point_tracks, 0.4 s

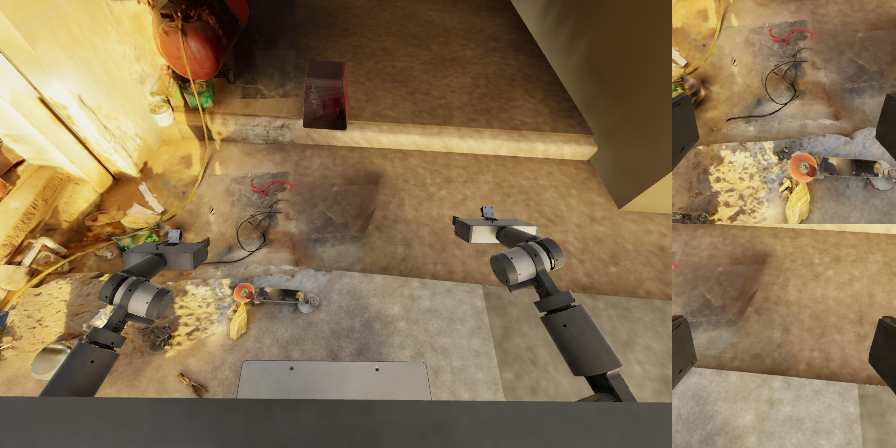R 385 -8 814, 0 -21 98, 100 1 0, 86. L -416 51 819, -4 -23 97, 100 2 4, 86. Base. Camera 1244, 0 -56 -83
0: (494.7, 230.9, 0.697)
1: (453.3, 220.9, 0.814)
2: (490.8, 221.2, 0.814)
10: (167.6, 256.0, 0.702)
11: (208.9, 242.2, 0.822)
12: (171.0, 241.7, 0.817)
base: (0.000, 0.000, 0.000)

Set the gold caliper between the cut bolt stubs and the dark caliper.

0: (494.7, 231.0, 0.697)
1: (453.3, 221.0, 0.814)
2: (490.8, 221.3, 0.814)
10: (167.6, 256.1, 0.702)
11: (208.9, 242.2, 0.821)
12: (171.0, 241.7, 0.817)
base: (0.020, -0.003, -0.033)
